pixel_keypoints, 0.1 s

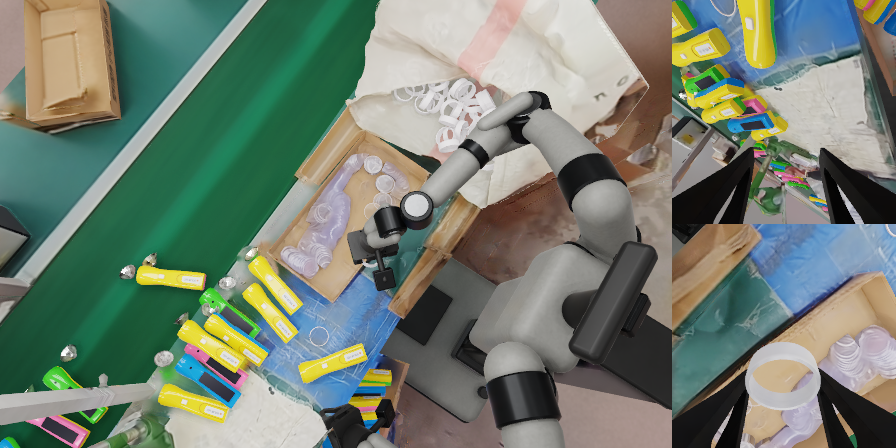R 81 69 1177, 0 35 94, -97 23 -8, 54. L -15 423 1061, -57 0 82, 31 93 21, 52. Camera 1298, 0 -22 -98

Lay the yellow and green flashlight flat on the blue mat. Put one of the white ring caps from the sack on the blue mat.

R535548506544562506519573506 L527827500498816499488777501
